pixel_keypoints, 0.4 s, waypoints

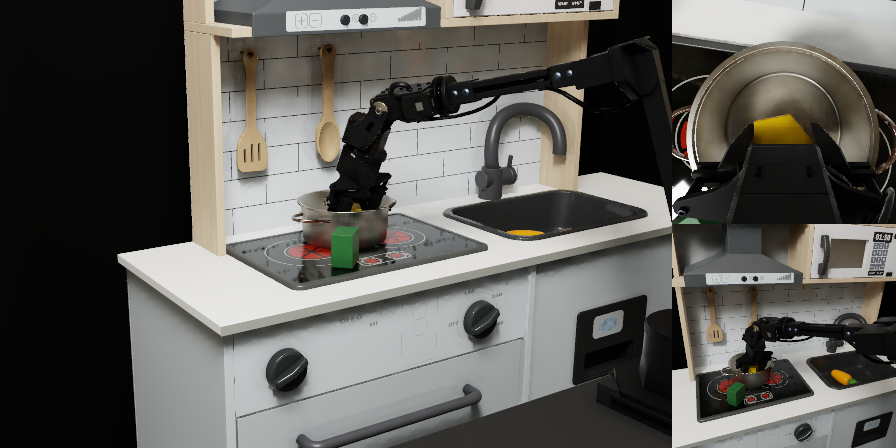R 17 -8 1212, -27 80 53, 73 -19 66, 40. Camera 355, 0 -96 -27

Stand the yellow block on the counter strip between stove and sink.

R541297488506425500518421479
